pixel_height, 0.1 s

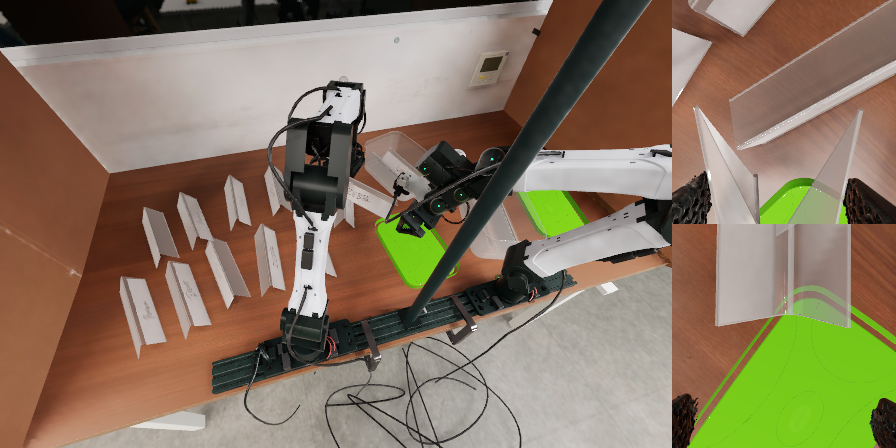R 185 541 442, -39 88 28, 57 -1 82, 83. L 20 532 556, -1 100 -2, 57 2 82, 61. Camera 667, 0 79 61, 100 0 0

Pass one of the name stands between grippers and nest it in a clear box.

R406216128499500502499 L343184135500500500496
